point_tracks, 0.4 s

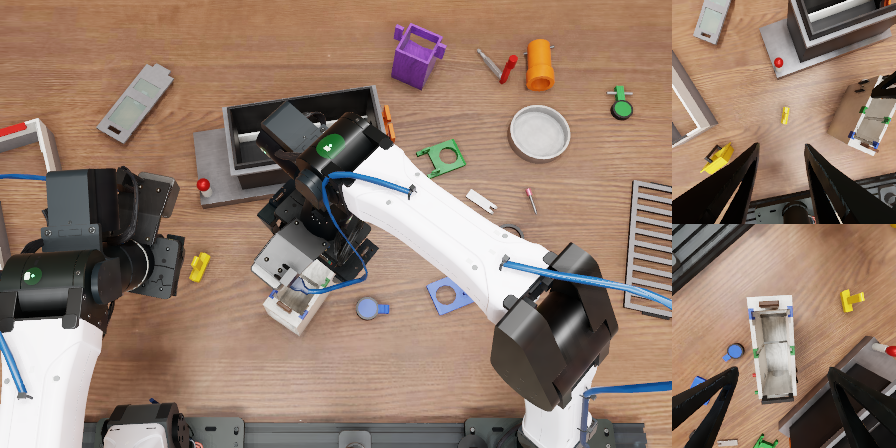R -34 37 794, -21 45 87, -79 -60 12, 93. L -215 36 747, 9 -6 99, 98 18 -8, 46. Camera 895, 1 -31 -95
0: (328.0, 208.4, 0.690)
1: (343.8, 278.7, 0.787)
2: (276.3, 226.2, 0.801)
10: (116.4, 265.9, 0.628)
11: (186.6, 258.6, 0.744)
12: (134.9, 248.6, 0.750)

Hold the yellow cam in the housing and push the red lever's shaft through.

0: (364.6, 181.2, 0.655)
1: (358.8, 262.9, 0.749)
2: (303.9, 192.1, 0.767)
10: (119.0, 253.7, 0.638)
11: (185.5, 250.7, 0.755)
12: (134.4, 253.6, 0.760)
